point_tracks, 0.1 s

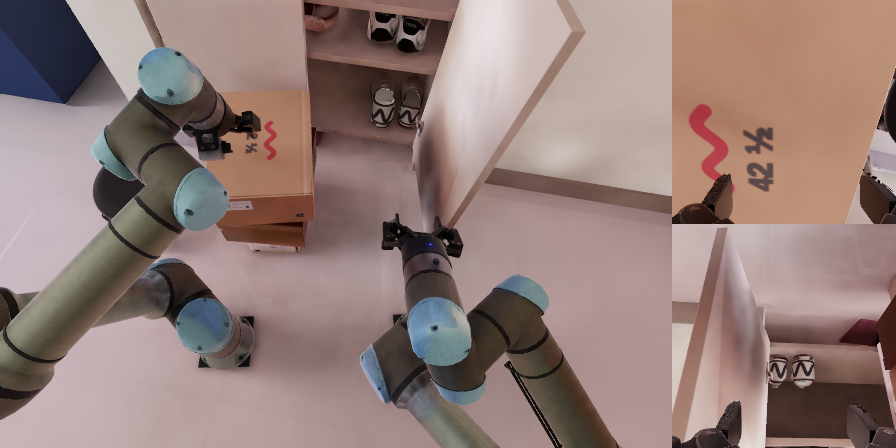R 161 -8 713, 9 -49 86, -99 -10 4, 76. L -235 -202 799, -1 1 100, -100 9 -1, 88. Camera 1041, 2 -48 -88
0: (423.7, 254.1, 0.610)
1: (440.2, 222.6, 0.711)
2: (392.3, 217.8, 0.715)
10: (213.8, 117.7, 0.679)
11: (207.8, 136.3, 0.799)
12: (255.5, 131.9, 0.800)

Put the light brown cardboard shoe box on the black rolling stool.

0: (411.7, 236.3, 0.603)
1: (425.9, 213.4, 0.711)
2: (385.5, 204.2, 0.710)
10: (205.2, 113.1, 0.679)
11: (203.0, 140.6, 0.798)
12: (248.8, 126.7, 0.798)
